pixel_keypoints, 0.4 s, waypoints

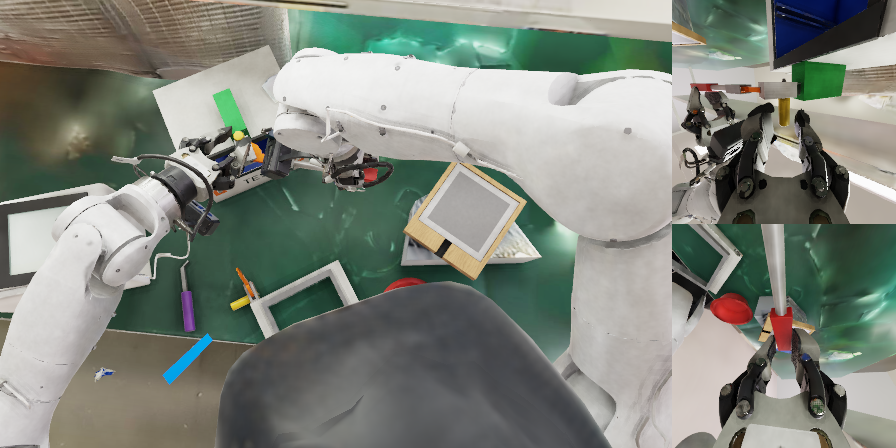R 37 -82 796, 23 23 95, 17 -97 19, 21. L -153 -127 771, 56 -60 57, -78 -61 12, 27. Camera 1038, 0 -21 -98

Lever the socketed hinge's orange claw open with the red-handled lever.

R541381541551432537553415532 L329457478376373480401403480
